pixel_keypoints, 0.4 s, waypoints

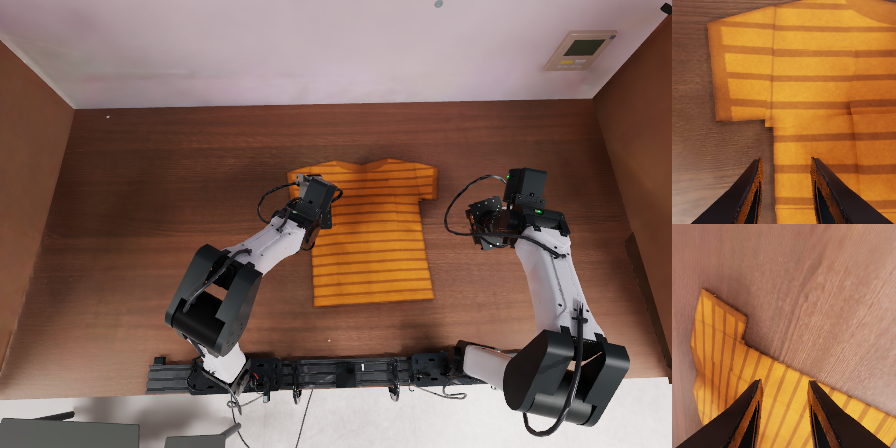R 315 -4 823, -8 -3 100, 30 95 5, 31. L -60 -38 925, 0 -21 98, 100 -3 -1, 32. Camera 901, 1 -36 -93

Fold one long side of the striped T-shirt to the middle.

R663499500632480500638515500 L473500526488487524465488523
